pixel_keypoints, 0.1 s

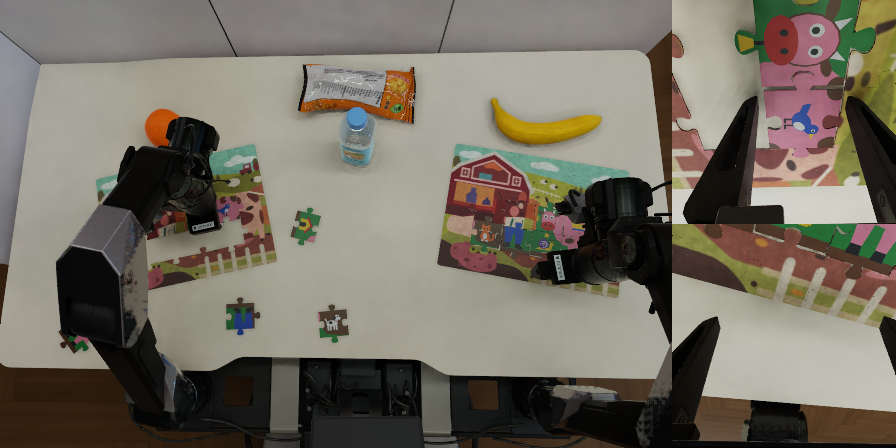R 370 73 763, 4 19 98, 99 -11 -2, 97. L -222 -25 867, 6 19 98, -21 -96 19, 54. Camera 849, -5 -19 -98

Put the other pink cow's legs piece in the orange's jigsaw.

R767556500691574500767562500 L355455497375449498382512497
